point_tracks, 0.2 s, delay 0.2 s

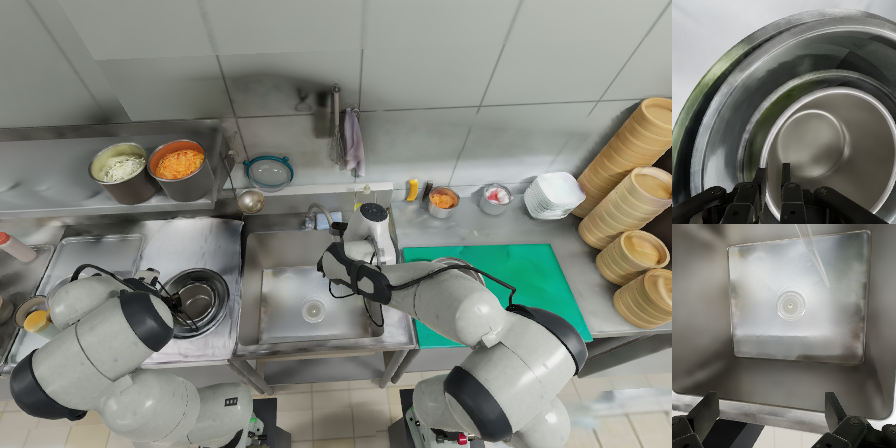R 5 165 1115, -23 55 80, 97 8 22, 87. L -538 298 1189, 22 40 89, 80 -59 7, 15. Camera 1540, -1 -56 -83
0: (347.3, 257.8, 1.019)
1: (321.1, 275.0, 1.103)
2: (353.9, 276.6, 1.127)
10: (153.1, 305.0, 1.082)
11: (181.6, 308.8, 1.190)
12: (173.0, 315.1, 1.188)

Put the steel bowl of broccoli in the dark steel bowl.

10: (147.7, 303.8, 1.058)
11: (178.0, 306.9, 1.166)
12: (168.1, 314.2, 1.164)
